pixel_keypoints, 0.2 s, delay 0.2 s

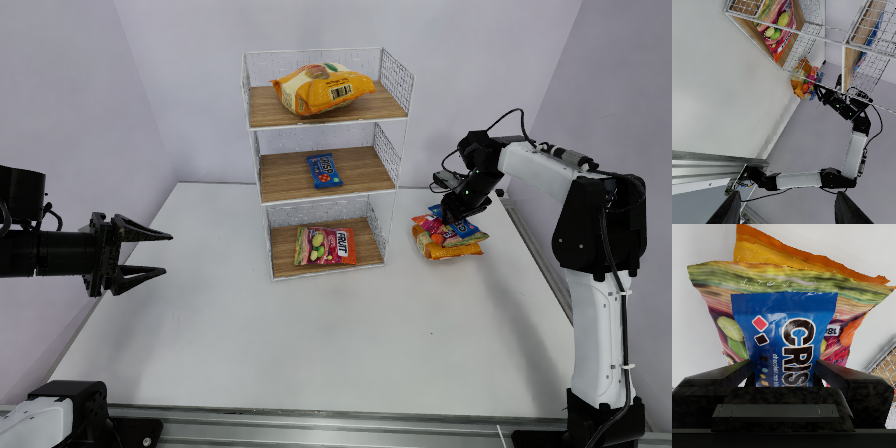R 303 -14 856, -13 54 83, -88 32 -35, 47. L -270 46 510, 70 7 71, 27 -95 -18, 54. Camera 668, 1 -75 -66

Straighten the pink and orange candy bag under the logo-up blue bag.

R638449500631483507601501493 L226544500330509499322579501
